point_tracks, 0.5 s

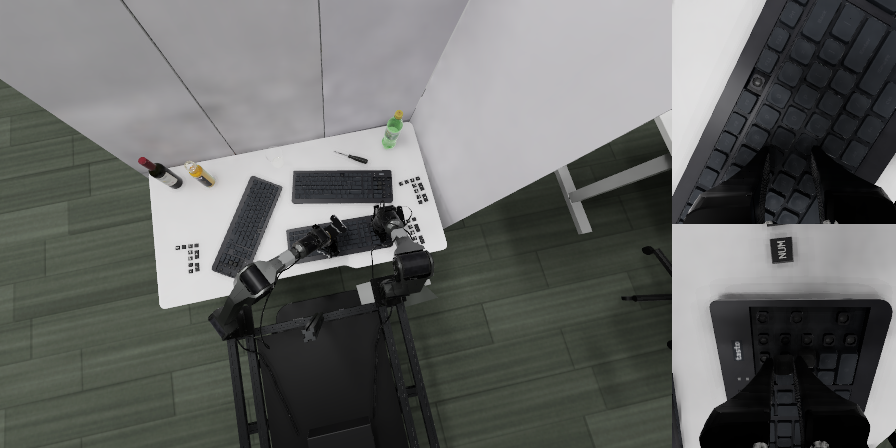R 171 12 1215, 0 18 98, 18 97 -18, 15. L -29 64 1217, 12 10 99, 66 74 -15, 33. Camera 1230, 0 -21 -98
0: (382.1, 221.5, 1.097)
1: (376.9, 222.9, 1.218)
2: (378.6, 231.1, 1.212)
10: (324.3, 238.0, 1.099)
11: (333.1, 244.3, 1.213)
12: (324.7, 234.7, 1.221)

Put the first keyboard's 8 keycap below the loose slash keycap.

0: (382.4, 221.5, 1.092)
1: (377.2, 223.4, 1.213)
2: (378.8, 230.7, 1.207)
10: (324.2, 239.0, 1.109)
11: (332.4, 245.5, 1.224)
12: (324.3, 236.3, 1.232)
